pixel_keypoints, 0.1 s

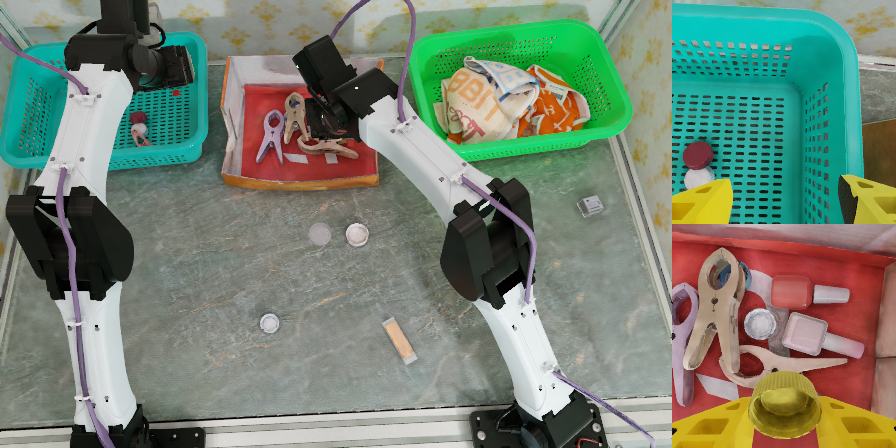R -5 -180 888, -11 -12 99, 99 -10 9, 30. L -297 -263 882, -5 -22 97, 98 -18 1, 53. Camera 858, -1 -39 -92

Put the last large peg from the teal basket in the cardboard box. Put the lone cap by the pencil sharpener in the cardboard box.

R501334500481337498505336498 L286267496333270497289280496
